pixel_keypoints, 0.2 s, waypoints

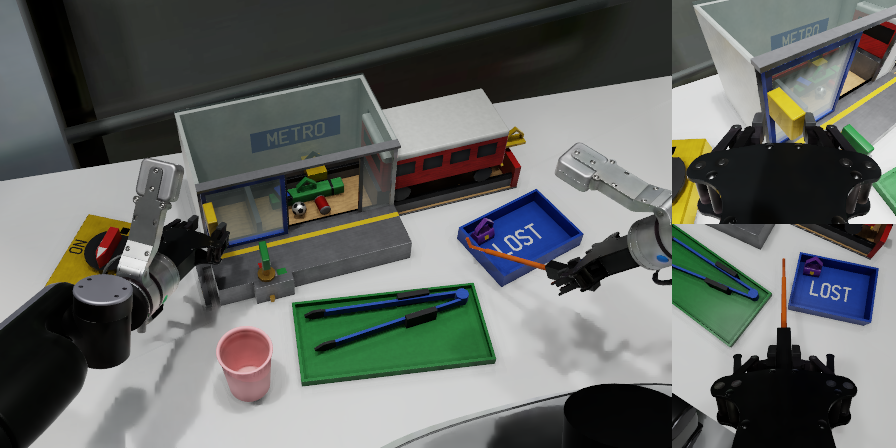R 289 57 1023, -36 26 90, 72 -53 44, 15. L -168 6 1083, 28 -38 88, 95 23 -20, 32. Camera 951, 0 -65 -76

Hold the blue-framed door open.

R800564506722603502730587497 L329566500387513500355501500
